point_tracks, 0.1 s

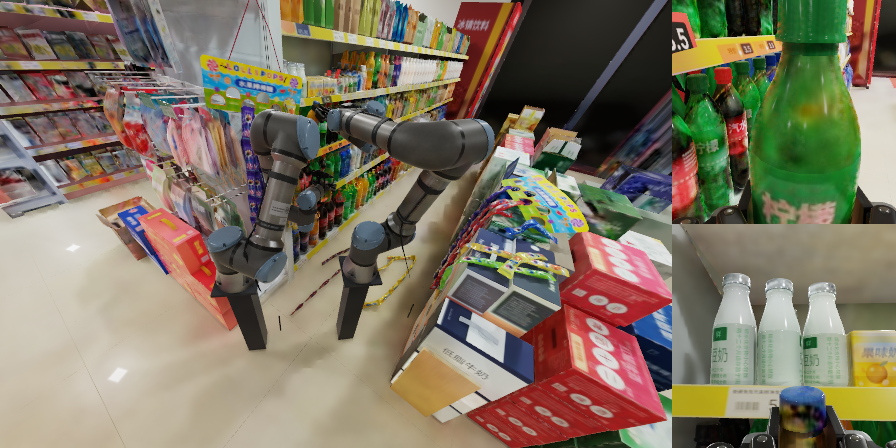R -88 -524 980, -76 -62 18, 56 -49 67, 33. L -48 -224 1167, 25 -42 87, 96 24 -16, 62. Camera 1346, 9 -77 -63
0: (336.8, 121.8, 0.958)
1: (312.8, 108.3, 0.962)
2: (320.1, 106.7, 0.998)
10: (320.0, 188.4, 1.063)
11: (334.4, 183.9, 1.161)
12: (319.9, 180.6, 1.174)

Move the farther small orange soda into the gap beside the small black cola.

0: (333.7, 122.7, 0.943)
1: (311.4, 108.7, 0.958)
2: (314.2, 108.1, 0.971)
10: (320.1, 188.4, 1.063)
11: (330.9, 183.1, 1.164)
12: (323.4, 181.4, 1.171)
